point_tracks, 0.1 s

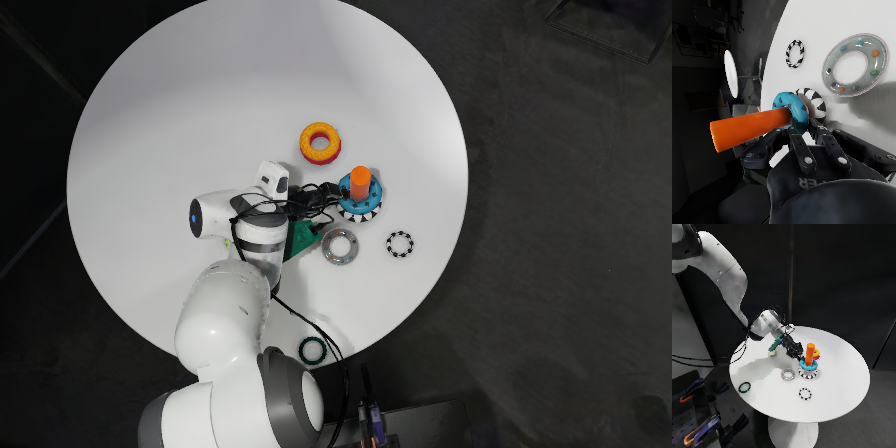R 7 -56 1265, 74 -13 66, -58 36 73, 28. Camera 1294, -1 -22 -98
0: (295.0, 203.6, 1.186)
1: (346.1, 192.9, 1.248)
2: (332.9, 201.8, 1.282)

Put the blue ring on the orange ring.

0: (291.2, 193.7, 1.094)
1: (341.8, 186.1, 1.168)
2: (335.8, 190.2, 1.182)
